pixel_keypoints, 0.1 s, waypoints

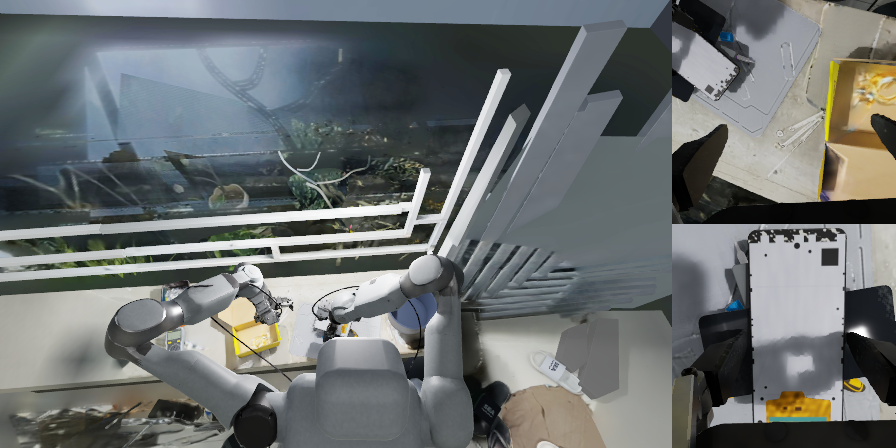R -14 401 1433, -12 42 90, 32 -84 44, 77. L -207 346 1333, 22 55 80, -88 46 -7, 100. Camera 1470, 1 -56 -83

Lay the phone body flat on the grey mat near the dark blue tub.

R500640500495657507498640493 L433620499431649499459626500
